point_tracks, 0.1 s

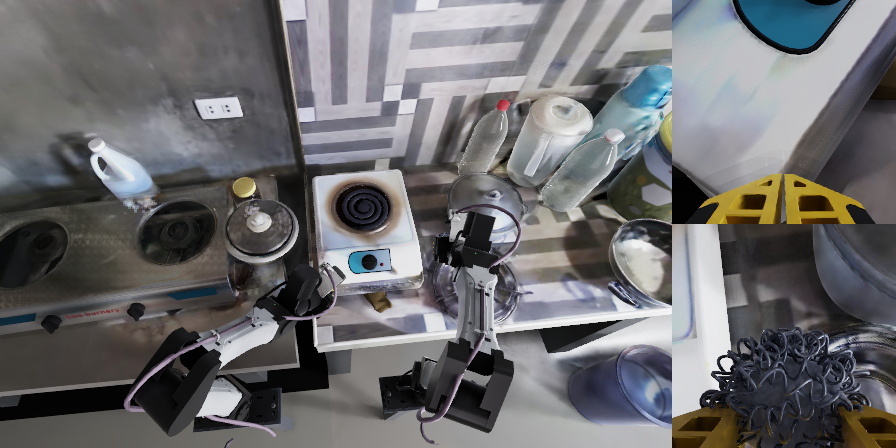R 298 59 918, 8 -9 99, 100 3 -7, 38. L -22 173 958, 48 -10 87, 67 68 -29, 0. Camera 978, -3 -53 -85
0: (463.1, 254.7, 0.799)
1: (438.8, 246.3, 0.920)
2: (461.6, 247.2, 0.916)
10: (303.6, 300.2, 0.853)
11: (330.5, 290.1, 0.955)
12: (325.7, 284.7, 0.961)

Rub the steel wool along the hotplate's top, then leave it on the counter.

0: (472.7, 260.4, 0.799)
1: (448.3, 250.6, 0.919)
2: (467.0, 251.4, 0.916)
10: (306.9, 296.3, 0.825)
11: (339.9, 287.4, 0.920)
12: (323.4, 272.0, 0.936)
